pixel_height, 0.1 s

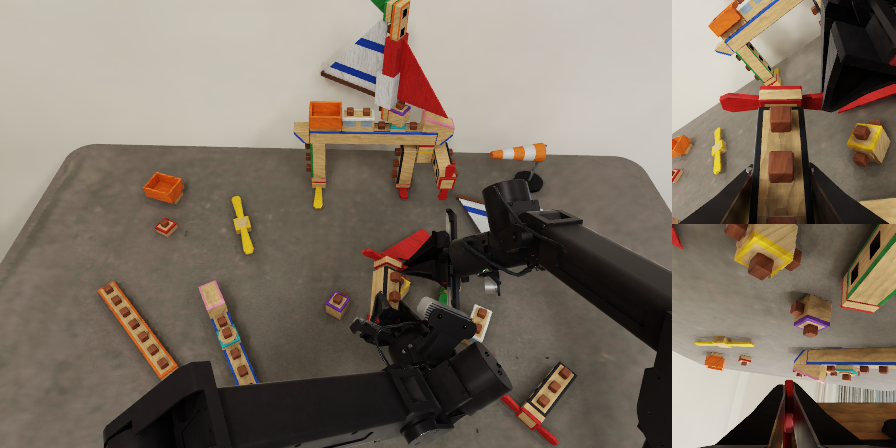R 124 593 407, -76 62 18, -11 15 -98, 4. L 86 577 338, -19 27 94, 81 58 0, 31. Camera 716, 1 76 65, 100 -1 0

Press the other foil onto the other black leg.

R403280117499493507496 L385295144502497498469
